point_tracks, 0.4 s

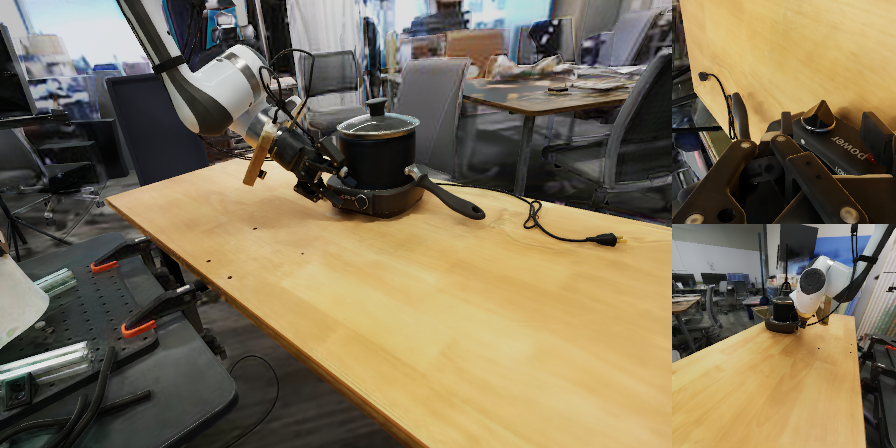R 17 -60 714, 77 63 -7, -42 59 69, 55. Camera 337, -9 -89 -45
0: (297.9, 155.6, 0.722)
1: (353.2, 180.6, 0.688)
2: (336.5, 205.2, 0.740)

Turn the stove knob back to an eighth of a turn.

0: (294.1, 171.8, 0.739)
1: (349.9, 183.7, 0.691)
2: (340.0, 212.9, 0.739)
